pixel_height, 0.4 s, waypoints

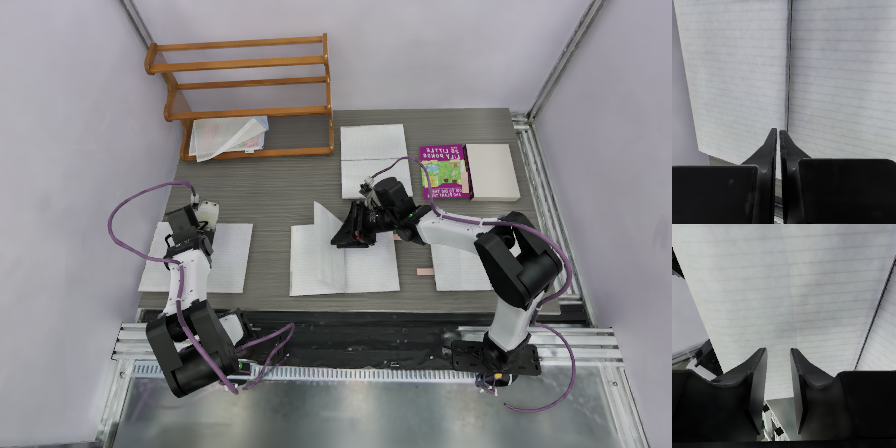R -32 849 407, -84 52 13, 53 85 0, 18. L -413 881 394, -35 79 51, 91 41 0, 0. Camera 949, -4 88 47, 100 5 0

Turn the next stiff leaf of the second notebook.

R404241067507499467501 L196253068
